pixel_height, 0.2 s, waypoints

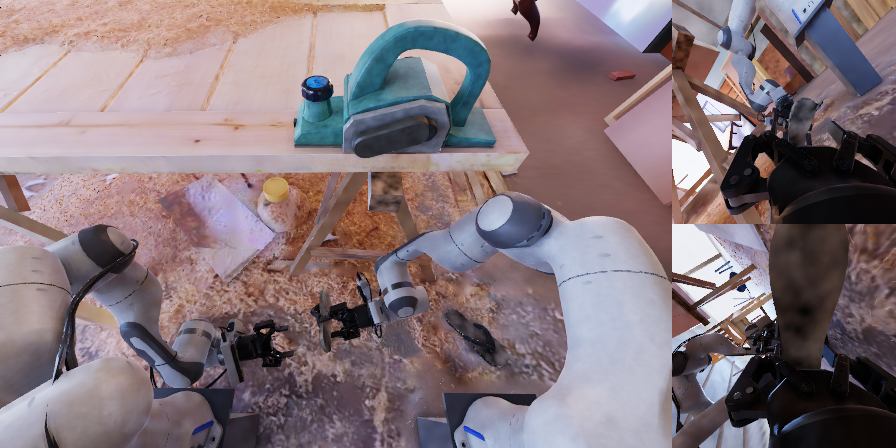R -43 943 205, -93 30 -20, 36 80 -48, 76. L -147 904 158, 99 -10 12, 15 71 -69, 88. Camera 1151, -1 84 55, 100 1 0

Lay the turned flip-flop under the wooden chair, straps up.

R322329212485519509460 L306340246500501502500
